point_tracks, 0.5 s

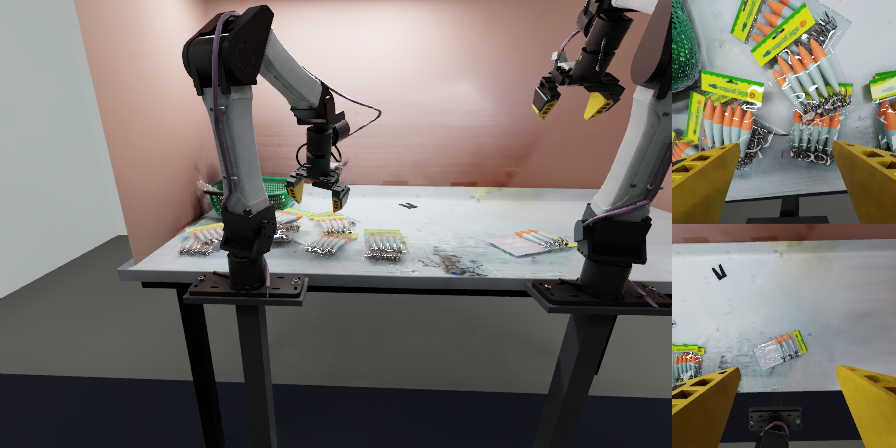R 520 -249 735, 4 68 73, 100 0 -5, 94. L -48 -52 821, -6 82 57, 93 25 -26, 93. Camera 329, 0 -94 -33
0: (595.0, 57.8, 0.648)
1: (540.0, 114.3, 0.738)
2: (592.4, 113.5, 0.732)
10: (318.5, 158.9, 0.753)
11: (338.0, 208.7, 0.806)
12: (297.0, 198.1, 0.836)

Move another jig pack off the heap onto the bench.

0: (595.0, 57.8, 0.648)
1: (540.0, 114.3, 0.738)
2: (592.3, 113.5, 0.732)
10: (294.6, 154.2, 0.765)
11: (316.1, 204.2, 0.813)
12: (280.3, 191.5, 0.860)
